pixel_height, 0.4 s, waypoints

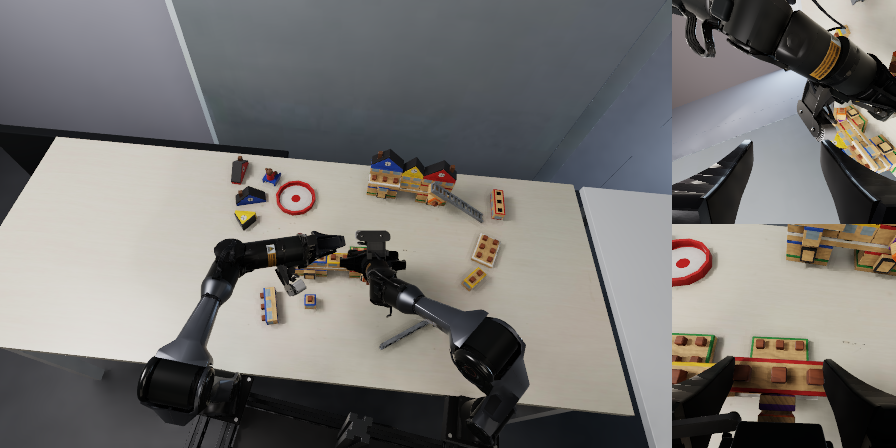R 115 932 468, 2 69 72, 100 2 -4, 77. L 15 754 398, 95 17 27, -24 93 26, 56. Camera 1056, 2 86 51, 100 -3 0

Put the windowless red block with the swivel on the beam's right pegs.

R370256120499499499489 L334246302500500500501
